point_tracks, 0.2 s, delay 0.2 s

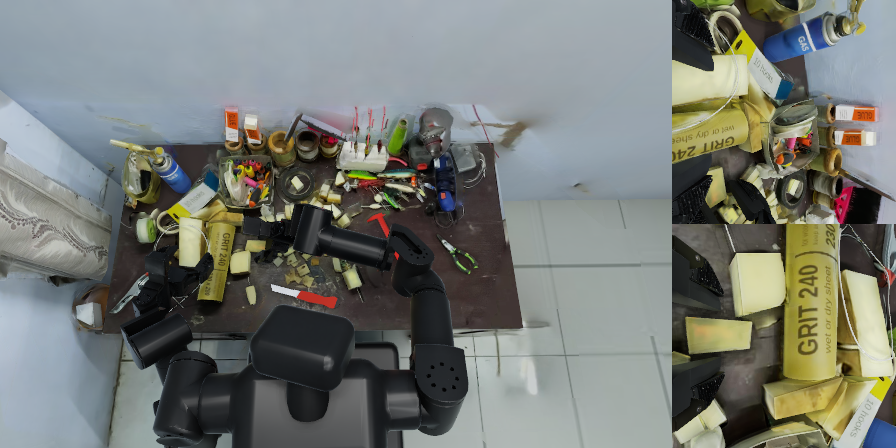R -243 70 1279, -56 22 80, 7 -95 31, 52. L -400 67 1144, 16 -58 80, 98 20 -5, 82. Camera 1257, 0 -31 -95
0: (275.8, 239.2, 1.184)
1: (257.3, 257.4, 1.268)
2: (260.3, 235.4, 1.290)
10: (173.5, 276.8, 1.048)
11: (211.4, 251.6, 1.142)
12: (176.4, 244.1, 1.147)

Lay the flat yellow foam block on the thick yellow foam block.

0: (275.8, 239.4, 1.186)
1: (258.4, 249.6, 1.278)
2: (259.2, 243.5, 1.284)
